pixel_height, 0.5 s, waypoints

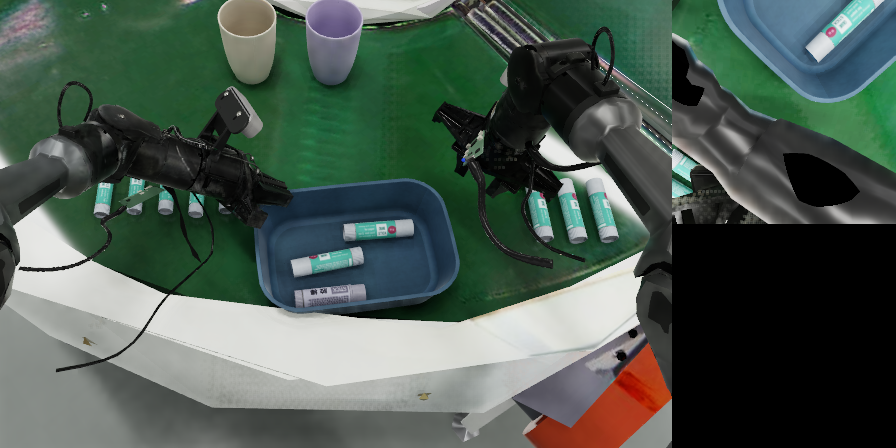R 210 622 405, -3 99 13, -79 -10 60, 30. L -36 663 398, 78 61 12, -40 33 86, 3. Camera 730, 5 88 47, 100 -6 0

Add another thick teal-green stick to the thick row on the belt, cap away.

R396193105498576513499 L277192067500500500497
